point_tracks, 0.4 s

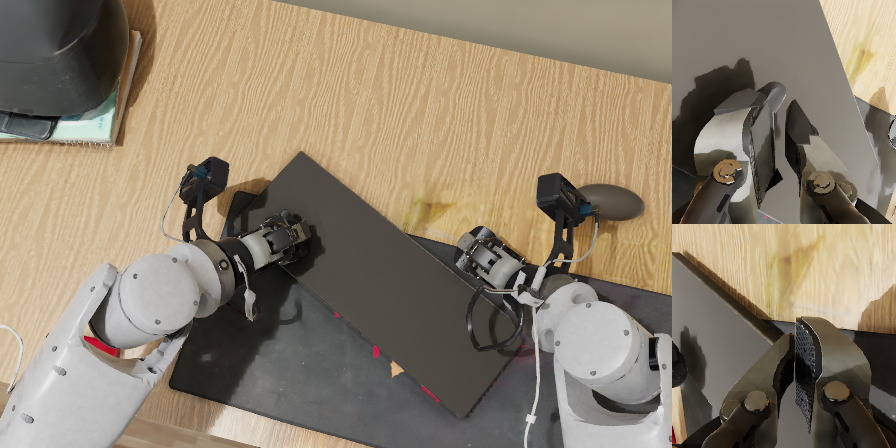R 159 21 853, -43 -44 79, 69 41 60, 0. L -44 8 860, 59 -29 75, 67 -35 -66, 0. Camera 873, 0 -28 -96
0: (528.3, 290.6, 0.759)
1: (460.3, 237.6, 0.847)
2: (469.6, 244.0, 0.859)
10: (232.6, 262.3, 0.769)
11: (305.7, 227.9, 0.853)
12: (295.5, 233.4, 0.866)

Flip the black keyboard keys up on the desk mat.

0: (537.8, 332.8, 0.744)
1: (488.4, 262.3, 0.836)
2: (496.1, 271.3, 0.847)
10: (219.4, 206.2, 0.784)
11: (296.4, 183.0, 0.865)
12: (286.0, 187.3, 0.879)
